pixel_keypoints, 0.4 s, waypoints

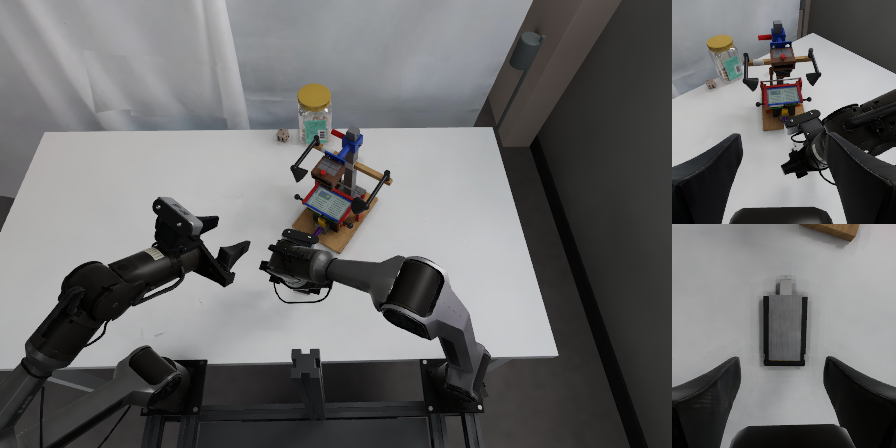R -84 131 956, 2 30 95, 96 25 -10, 65. L -187 19 697, 53 -30 79, 78 55 -31, 69. Camera 951, 1 -50 -87

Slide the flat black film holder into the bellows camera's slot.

R458567498447573499484589498 L332556500411540499373494501
